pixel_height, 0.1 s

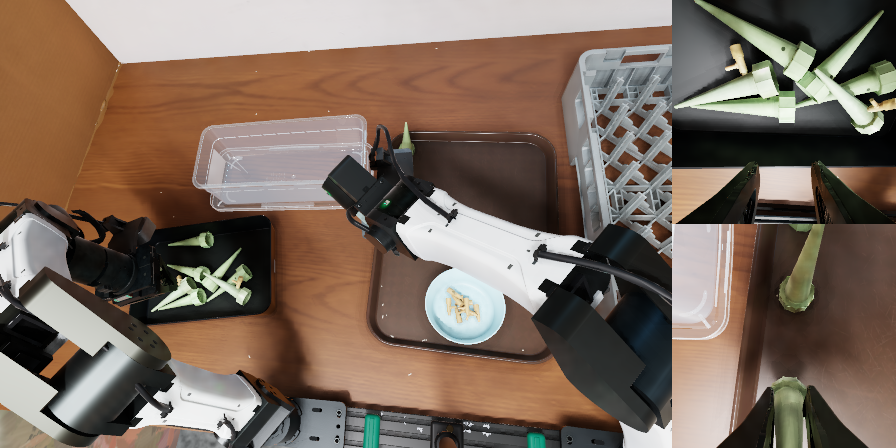R -28 681 306, 2 87 49, 100 -1 -3, 16. L -417 646 185, 16 99 2, 97 -16 20, 28. Camera 754, -18 91 39, 98 19 0

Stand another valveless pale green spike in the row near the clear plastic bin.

R394214061500499501486 L172289090501501500499
